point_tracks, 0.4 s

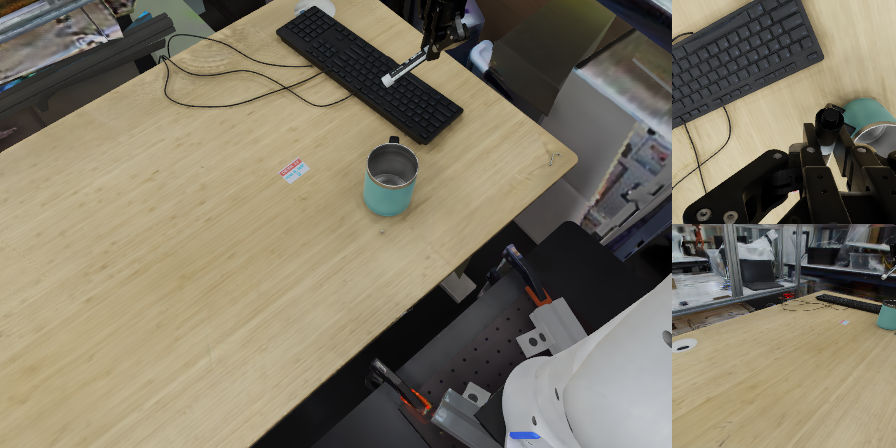R 151 -279 807, -5 44 90, 33 86 -40, 17. Camera 842, 0 -46 -89
0: (450.0, -17.5, 0.699)
1: (426.7, 39.6, 0.814)
2: (436.0, 56.2, 0.799)

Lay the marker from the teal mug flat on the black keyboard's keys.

0: (463.9, -16.3, 0.741)
1: (429.3, 40.9, 0.848)
2: (430.8, 49.9, 0.839)
